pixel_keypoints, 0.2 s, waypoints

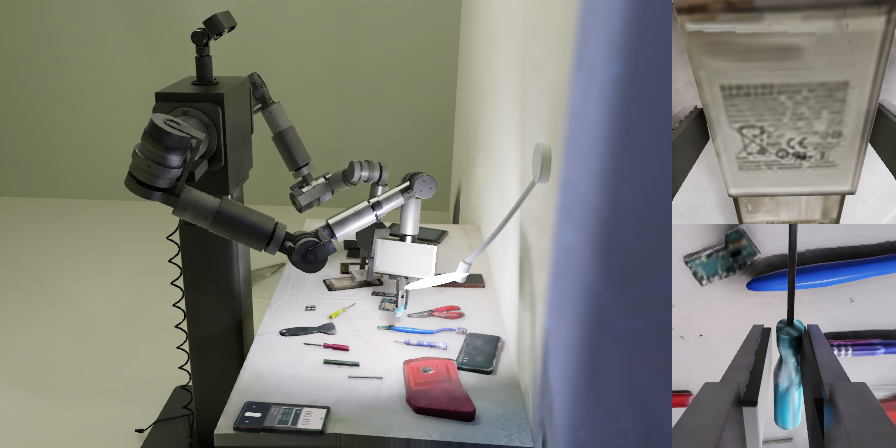R 164 197 1756, -8 99 13, 95 11 -28, 11. L 88 138 2057, -13 94 30, 26 33 -91, 63. Camera 869, 0 -94 -34

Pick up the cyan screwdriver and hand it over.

R570547500562617499570619501 L536515500533579503527565497
